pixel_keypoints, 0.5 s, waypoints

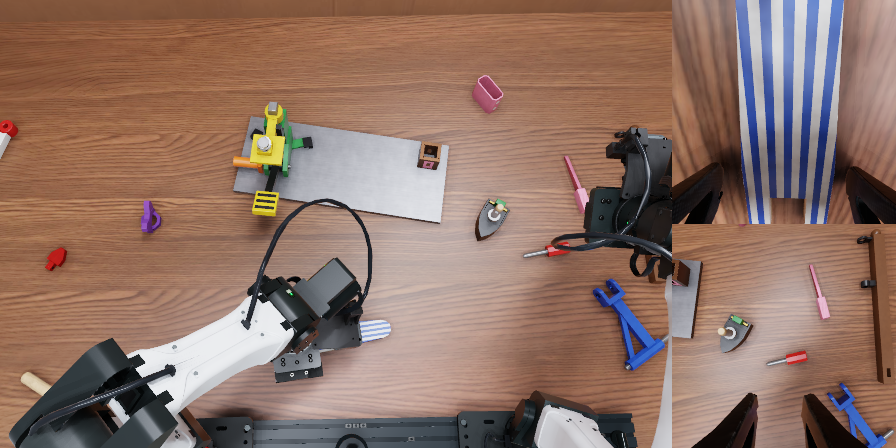R 340 -17 727, 2 -14 99, 100 6 -1, 27. L -60 180 883, -1 30 95, 14 94 -30, 69. Camera 912, 0 -33 -95

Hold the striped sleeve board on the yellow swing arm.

R814500500748479500782482500 L455659502462699509459652495
